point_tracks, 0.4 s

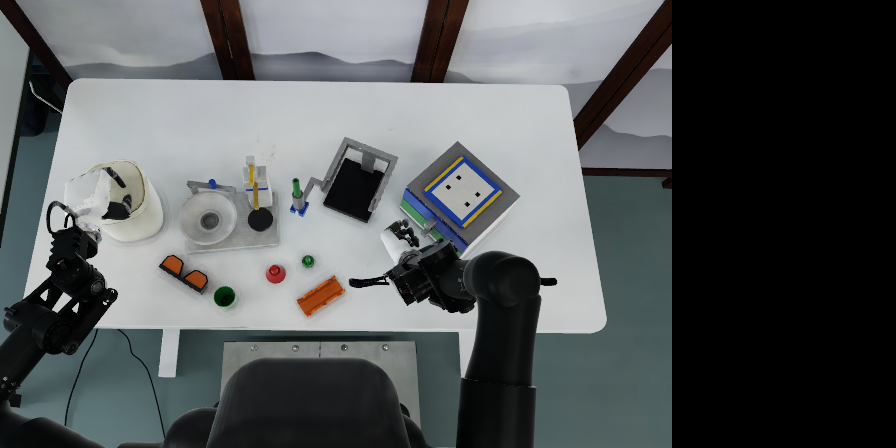R 197 36 1176, 74 -1 67, -67 5 74, 56, tips -55 116 179, -60 190 193, -61 125 142, -81 131 131, -100 135 121. L -409 -65 1083, 44 -20 88, -39 -92 -2, 14, tips 44 114 194, 51 159 205, 49 121 147, 71 121 140, 92 120 134. Camera 1165, 1 -36 -93
0: (390.5, 242.9, 1.096)
1: (443.4, 240.5, 1.148)
2: (415.0, 241.4, 1.204)
3: (-0.055, 0.116, 0.179)
4: (-0.060, 0.190, 0.193)
5: (-0.061, 0.125, 0.142)
6: (-0.081, 0.131, 0.131)
7: (-0.100, 0.135, 0.121)
10: (74.1, 200.7, 0.978)
11: (122.9, 182.6, 1.083)
12: (129.8, 198.9, 1.084)
13: (0.044, 0.114, 0.194)
14: (0.051, 0.159, 0.205)
15: (0.049, 0.121, 0.147)
16: (0.071, 0.121, 0.140)
17: (0.092, 0.120, 0.134)

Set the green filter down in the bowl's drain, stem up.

0: (390.5, 242.8, 1.096)
1: (444.5, 240.5, 1.146)
2: (414.0, 241.4, 1.206)
3: (-0.055, 0.117, 0.179)
4: (-0.061, 0.190, 0.193)
10: (150.8, 203.8, 1.012)
11: (203.9, 195.1, 1.105)
12: (207.8, 211.0, 1.099)
13: (0.044, 0.113, 0.194)
